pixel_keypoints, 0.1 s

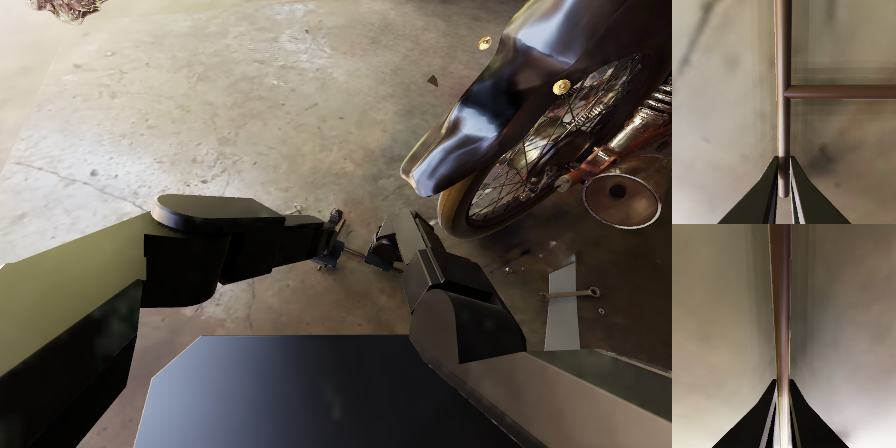R 109 96 790, -9 45 89, -42 79 -44, 9. L -33 93 792, 4 43 90, 91 36 -21, 9. Base. Camera 755, 0 -49 -87

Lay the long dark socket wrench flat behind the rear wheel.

R552526504543549501541558506 L485527504491554505485550502 B500500500
